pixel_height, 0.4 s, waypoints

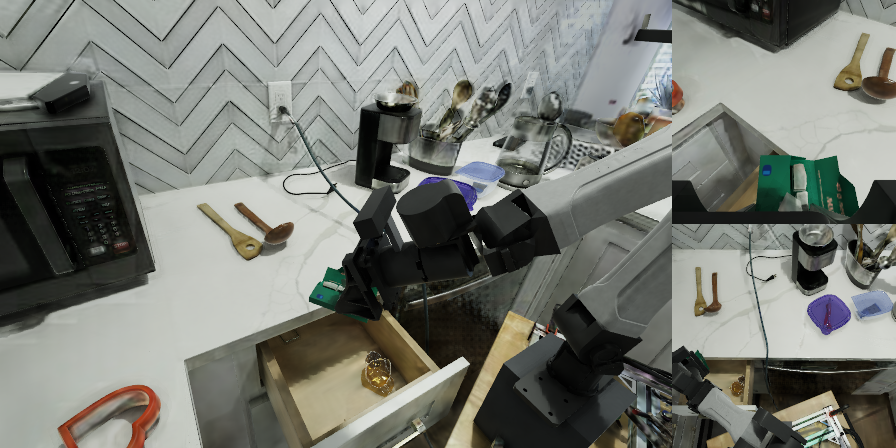R 36 368 367, -80 51 31, 36 -2 93, 45. Camera 474, 3 53 85, 100 -5 0

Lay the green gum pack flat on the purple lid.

R365259152499512487485
